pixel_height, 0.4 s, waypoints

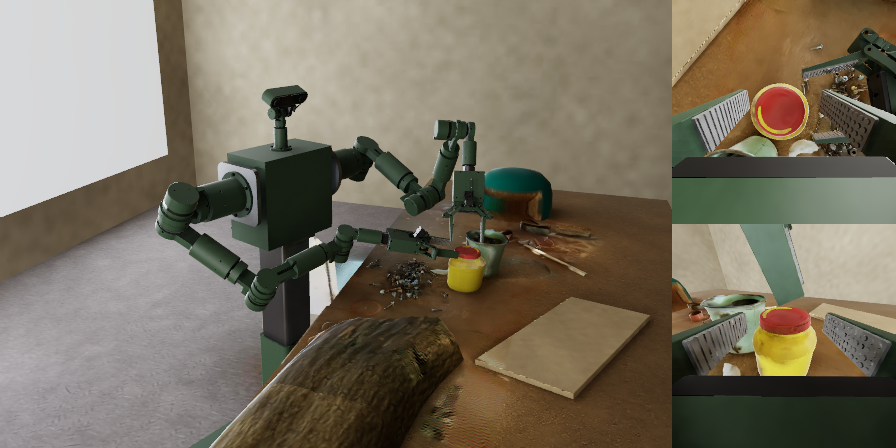R 365 713 1729, 98 18 6, 6 0 -100, 85. L 398 684 1719, -4 91 -41, -99 0 11, 82. Base. Camera 841, 0 34 94, 100 0 0

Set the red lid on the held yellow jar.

R455249129500500500500 L466240161500500500503 B500500500
